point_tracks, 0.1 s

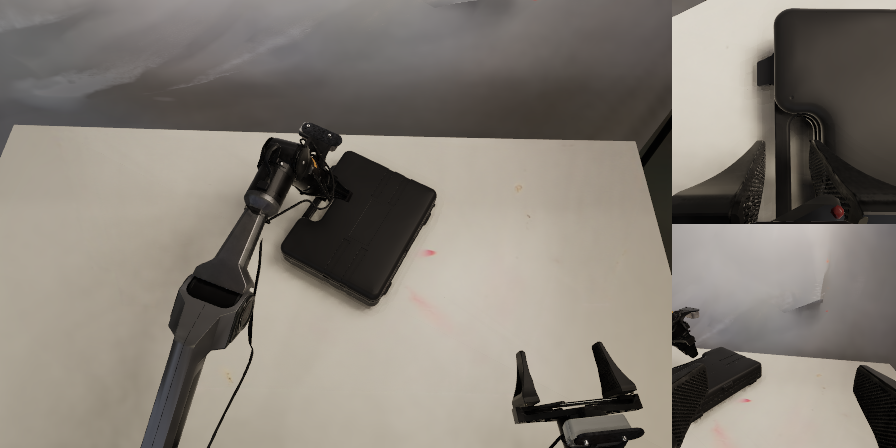R 309 181 756, -11 -88 45, 99 -10 4, 100. L -29 -77 1095, 23 13 96, 86 44 -27, 28. Camera 1008, -1 -47 -88
0: (589.1, 450.0, 0.702)
1: (518.5, 361.1, 0.754)
2: (603.9, 351.4, 0.759)
10: (304.1, 172.2, 0.979)
11: (332.0, 190.6, 1.088)
12: (311.3, 180.3, 1.101)

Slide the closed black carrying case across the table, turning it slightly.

10: (303.4, 178.0, 0.999)
11: (330.5, 195.2, 1.109)
12: (310.1, 185.2, 1.122)
